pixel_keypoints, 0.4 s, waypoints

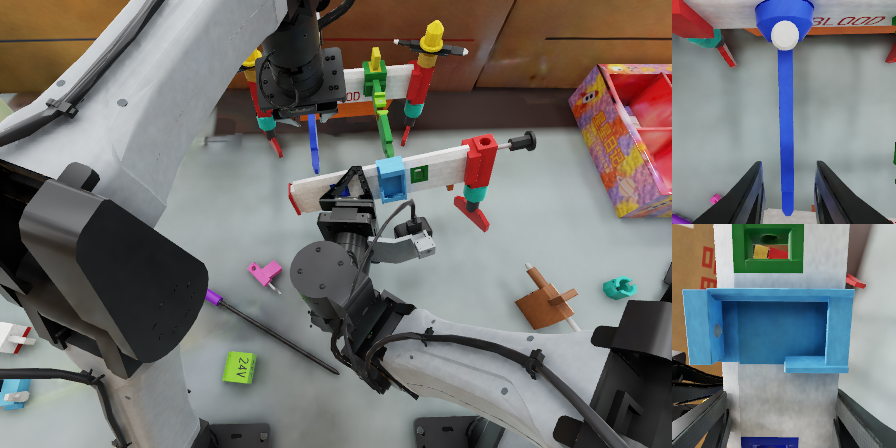R 33 -48 467, 17 -84 52, 22 55 81, 62. L -38 -154 471, 5 18 98, 99 -12 -2, 33. Camera 553, 0 -43 -90

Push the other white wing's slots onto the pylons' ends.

R501565521513435546515461479 L459254500494334500454342500
